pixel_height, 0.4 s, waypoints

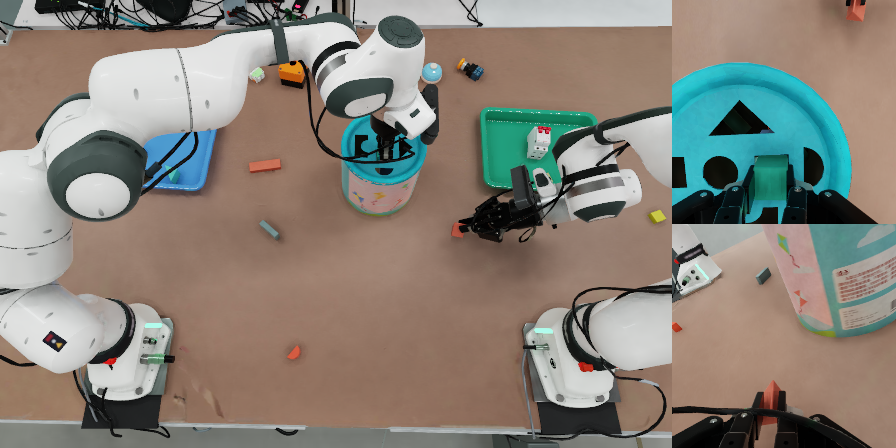R 303 945 357, -84 54 -3, 19 34 92, 17. L 95 812 490, 2 100 0, -8 0 -100, 29. Camera 1024, -2 93 36, 100 2 0

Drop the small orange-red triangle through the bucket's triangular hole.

R465226079500500500483 L384152209500499500471
